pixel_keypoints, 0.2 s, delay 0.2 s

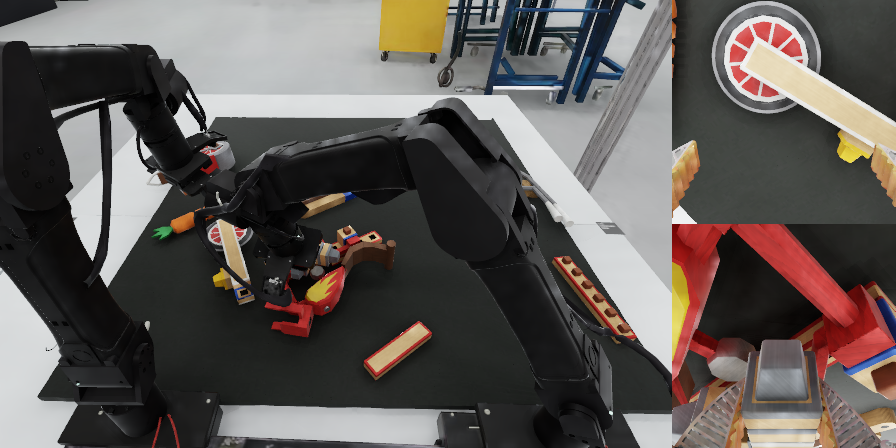R -67 67 662, 13 42 90, -96 -18 22, 31. L -252 -53 666, 13 63 77, 80 39 -45, 89. Camera 566, -1 -75 -66

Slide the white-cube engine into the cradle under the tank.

R447523516470562519459558508 L332380500382472502347443498
